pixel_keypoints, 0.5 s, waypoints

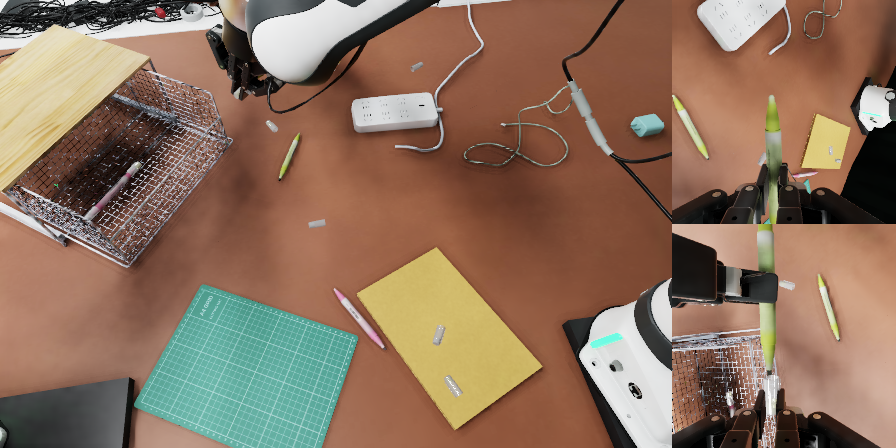R -154 -217 695, -31 31 90, 77 63 5, 13. L -109 -289 738, 57 75 35, 57 -5 -82, 12. Camera 716, -3 -53 -85

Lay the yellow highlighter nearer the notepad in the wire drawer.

R418220507403290507412303506 L392154499439247505434254492
